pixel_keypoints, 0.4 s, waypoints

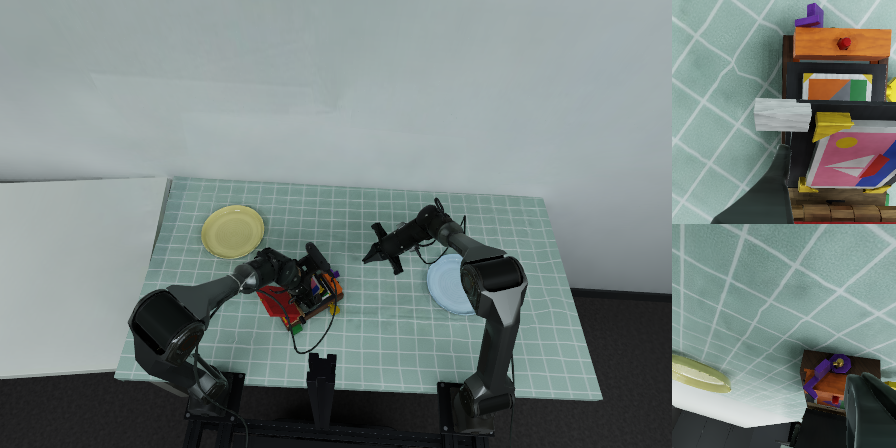R 87 97 1058, -65 48 59, 40 87 -27, 0. L -74 168 998, 22 38 90, 54 72 -44, 80. Camera 1025, 3 -53 -85

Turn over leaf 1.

R565523500530548500534558500 L455580499482626495460571503
